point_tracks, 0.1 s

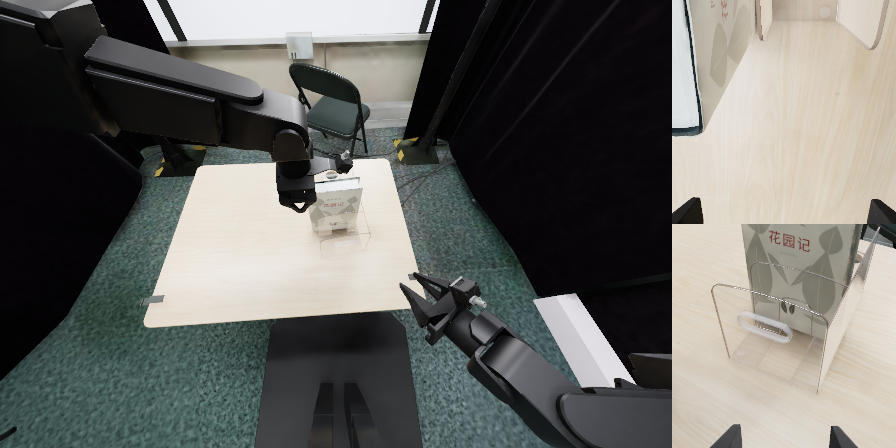R 148 116 393, -52 -47 71, 83 -48 28, 35. L -80 -61 439, -6 47 88, 16 88 -45, 65. Base. Camera 621, 1 -48 -88
0: (473.2, 336.4, 0.307)
1: (401.3, 291.2, 0.385)
2: (421.5, 275.3, 0.400)
10: (292.3, 154.0, 0.333)
11: (301.1, 212.9, 0.420)
12: (298.3, 181.3, 0.459)
base: (0.000, 0.000, 0.000)

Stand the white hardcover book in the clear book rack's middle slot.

done
